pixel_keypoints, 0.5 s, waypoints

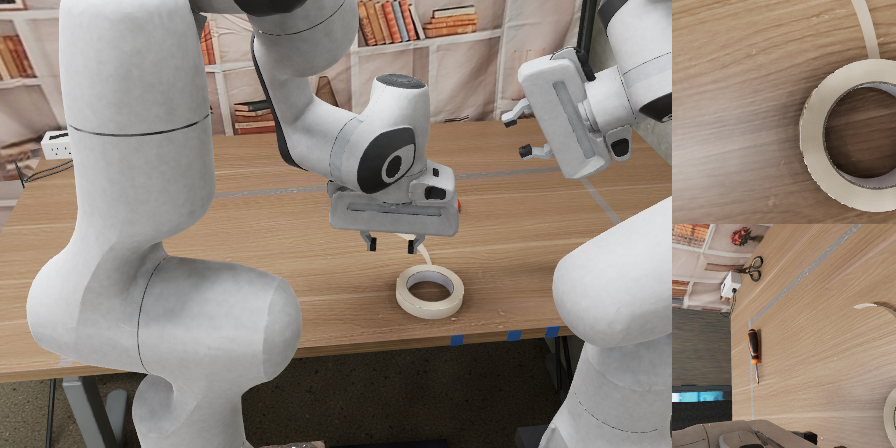R 276 -133 965, -83 30 47, 53 70 48, 50. L 91 34 1034, 1 81 59, 99 7 -11, 51. Camera 773, -1 -81 -59

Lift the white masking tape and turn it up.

R761334510671341502685400506 L573448515591541514548536515
